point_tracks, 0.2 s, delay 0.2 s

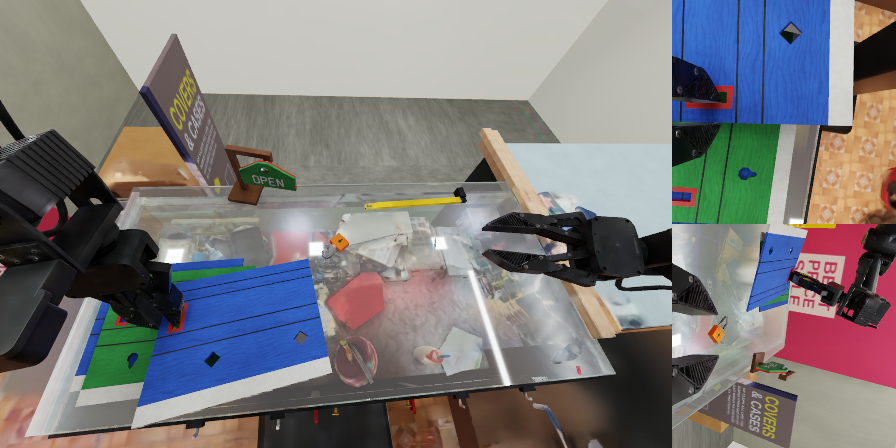R 243 25 373, -96 -8 26, 16 -94 31, 36. L -265 143 373, -1 73 69, -97 16 -18, 18. Camera 656, 7 -50 -86
0: (588.0, 248.5, 0.342)
1: (493.4, 257.9, 0.364)
2: (492.0, 223.2, 0.382)
10: (117.4, 270.6, 0.290)
11: (151.2, 319.3, 0.369)
12: (178.5, 313.6, 0.376)

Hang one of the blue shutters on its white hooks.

0: (588.2, 266.7, 0.309)
1: (482.6, 275.9, 0.337)
2: (482.7, 237.1, 0.350)
10: (153.6, 247.6, 0.290)
11: (183.0, 308.9, 0.360)
12: (201.5, 304.2, 0.365)
